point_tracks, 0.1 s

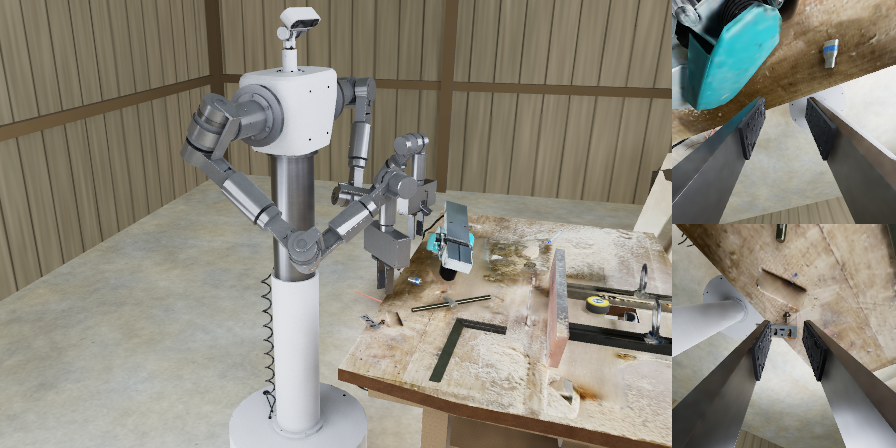R 138 177 1723, 0 94 34, 49 30 -82, 30. L 268 33 2063, 0 94 34, -66 25 -71, 39. Base. Head 0 46. Camera 875, 0 -94 -34
0: (386.2, 247.5, 1.681)
1: (380.0, 283.5, 1.743)
2: (389.9, 290.4, 1.702)
10: (417.0, 199.7, 2.022)
11: (410.3, 236.0, 2.042)
12: (420.3, 231.4, 2.084)
base: (0.000, 0.000, 0.000)
head: (0.000, 0.799)

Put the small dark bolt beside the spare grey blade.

done
